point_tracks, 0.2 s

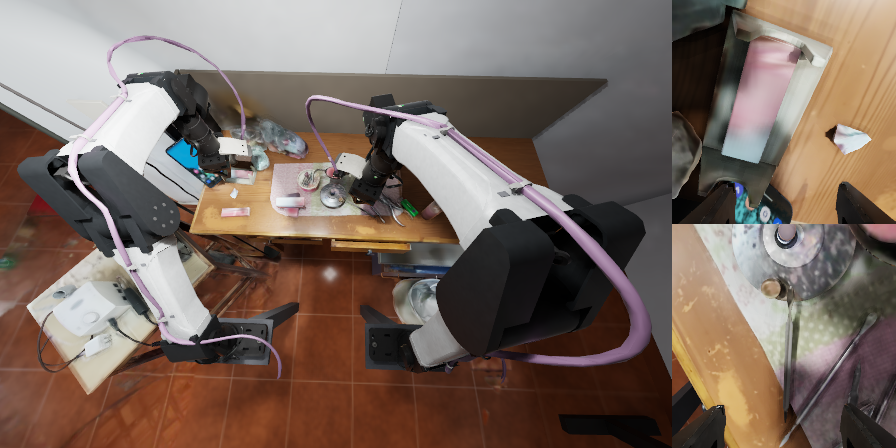R 69 -86 514, -19 26 95, 42 -85 32, 51. L -340 -173 582, -6 31 95, 26 92 -29, 44. Camera 579, 0 -31 -95
0: (379.1, 168.8, 0.401)
1: (356.2, 203.1, 0.503)
2: (366.1, 182.6, 0.526)
10: (202.6, 139.5, 0.469)
11: (227.4, 176.9, 0.573)
12: (225.5, 159.5, 0.592)

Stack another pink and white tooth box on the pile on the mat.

0: (398.5, 165.6, 0.380)
1: (370.5, 200.2, 0.486)
2: (381.8, 178.8, 0.505)
10: (205.0, 136.0, 0.463)
11: (226.5, 175.2, 0.566)
12: (227.8, 157.6, 0.586)
